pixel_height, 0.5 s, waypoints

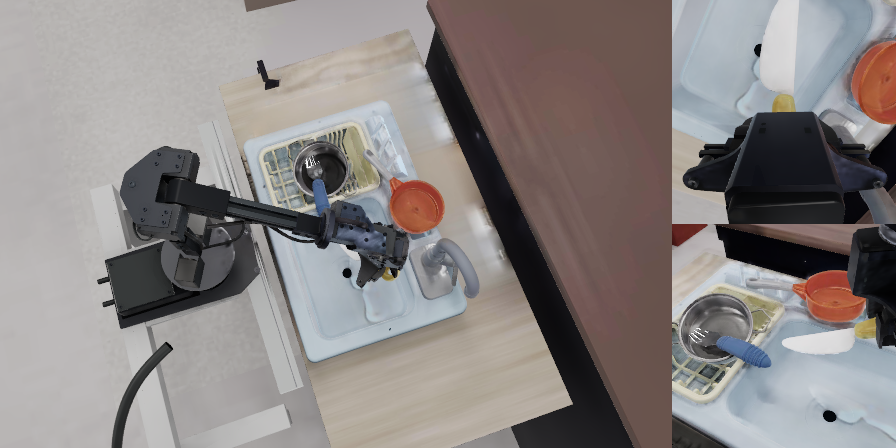R 70 870 190, 7 100 6, 64 -9 77, 29. Camera 1036, 0 96 28, 100 0 0

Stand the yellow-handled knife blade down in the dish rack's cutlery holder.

R389186208485447453471
